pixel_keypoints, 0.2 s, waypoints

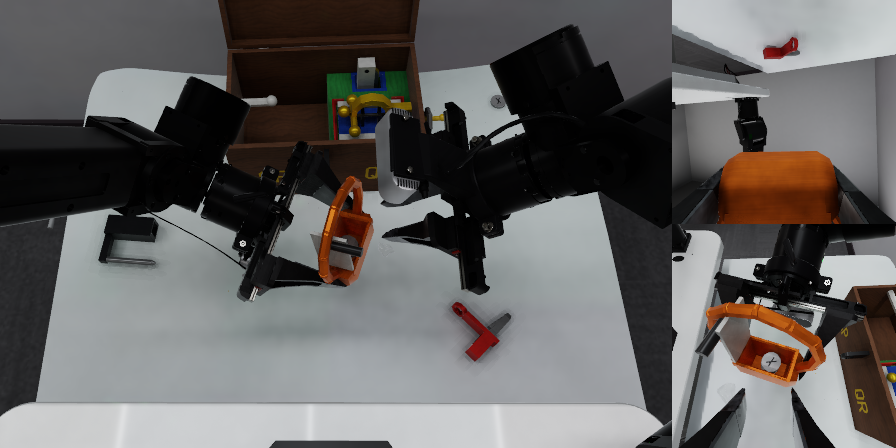R 53 -4 532, -74 28 62, 0 -91 41, 31. L 9 23 578, 89 40 21, 31 -88 36, 72. Camera 691, 0 -43 -90

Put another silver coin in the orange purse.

R678429498558535491553453494 L399460500521481497495589505
